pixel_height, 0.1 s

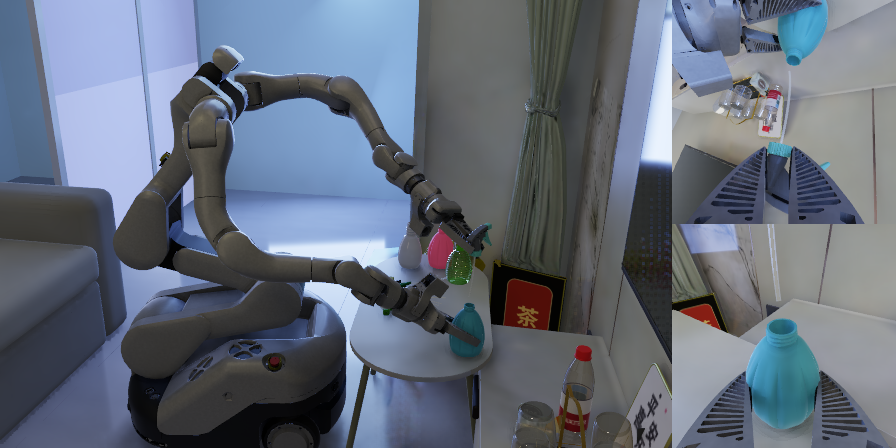R 346 846 1474, 78 56 28, 33 2 -94, 87. L 353 606 1489, 50 40 -77, 76 21 61, 30. Base. Camera 901, 0 34 94, 100 0 0

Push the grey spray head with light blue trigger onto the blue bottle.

R466333055500500500485 L475251285501499499483 B500500500
